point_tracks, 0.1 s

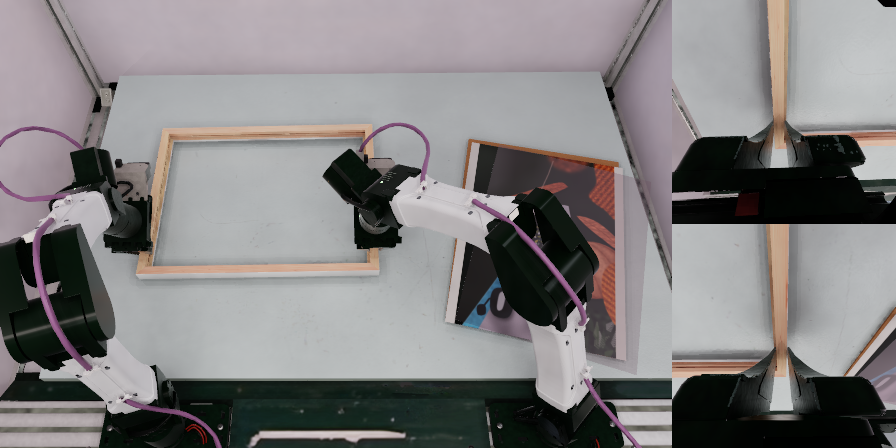R 70 35 1025, 2 12 99, 100 -2 -2, 16. L -356 42 1031, 2 12 99, 100 -2 -2, 16. Camera 942, -2 -50 -87
0: (377.3, 236.7, 0.906)
1: (364.2, 243.0, 1.026)
2: (383.7, 242.6, 1.025)
10: (117.3, 240.6, 0.912)
11: (153.6, 246.4, 1.031)
12: (134.4, 246.8, 1.032)

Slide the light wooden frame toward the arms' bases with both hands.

0: (377.3, 238.1, 0.911)
1: (357.6, 244.9, 1.031)
2: (390.8, 244.3, 1.029)
10: (118.3, 242.1, 0.916)
11: (161.0, 247.5, 1.034)
12: (128.3, 248.1, 1.036)
